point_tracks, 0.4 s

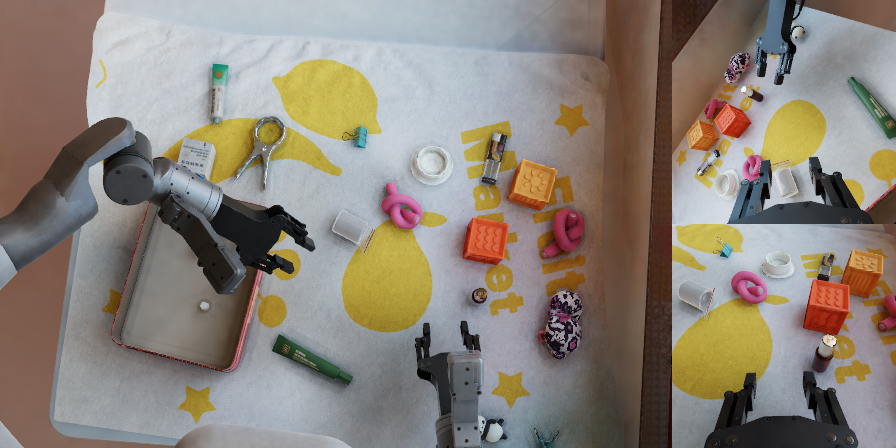R 155 152 1297, -3 -77 64, 100 -6 -2, 45. L -52 40 1210, 75 43 50, -64 68 37, 37. Camera 1366, 0 -20 -98
0: (455.4, 408.1, 1.221)
1: (422.5, 333.0, 1.298)
2: (468.9, 330.4, 1.297)
10: (222.1, 214.9, 1.150)
11: (282.8, 268.9, 1.221)
12: (309.7, 239.9, 1.200)

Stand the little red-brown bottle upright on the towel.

0: (463.9, 410.2, 1.233)
1: (441.6, 331.8, 1.309)
2: (487.9, 336.2, 1.306)
10: (232.9, 184.2, 1.147)
11: (287.8, 246.2, 1.216)
12: (317.8, 219.2, 1.195)
